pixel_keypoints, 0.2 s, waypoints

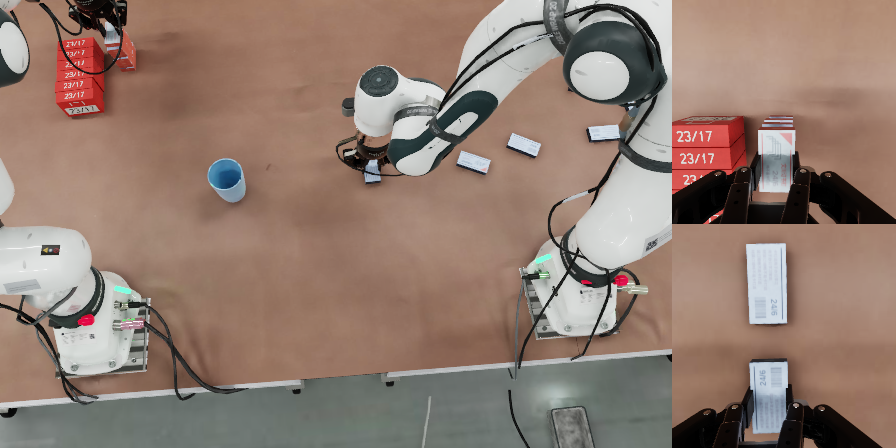R 86 -137 1287, 2 34 94, 99 -12 3, 35. L -560 -479 1324, 1 34 94, 99 -12 3, 35. Camera 1184, -1 -34 -94

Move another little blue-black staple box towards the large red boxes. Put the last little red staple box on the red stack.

R537381500531417501539415500 L257165500282217500274219500
